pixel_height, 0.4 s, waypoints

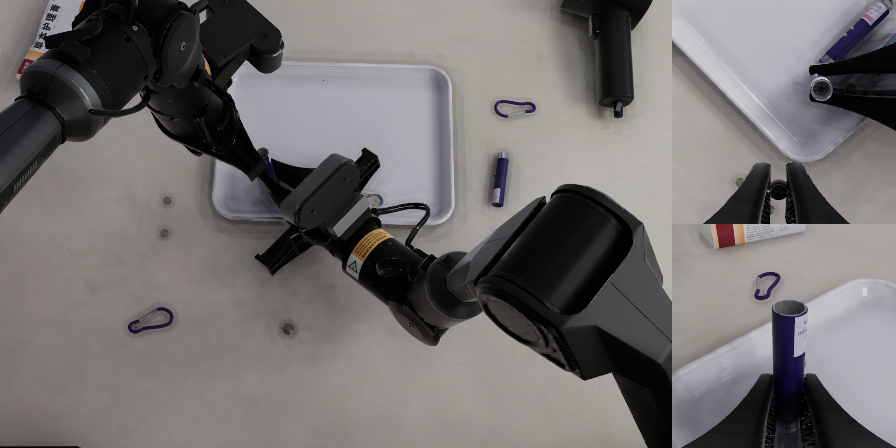R -54 824 338, -70 30 65, 68 1 73, 12. L -105 722 339, 12 99 10, 71 -1 -71, 7. Camera 856, 1 94 33, 100 -1 0

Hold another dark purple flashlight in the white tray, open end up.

R265158056506500505495 L252123130499500501495
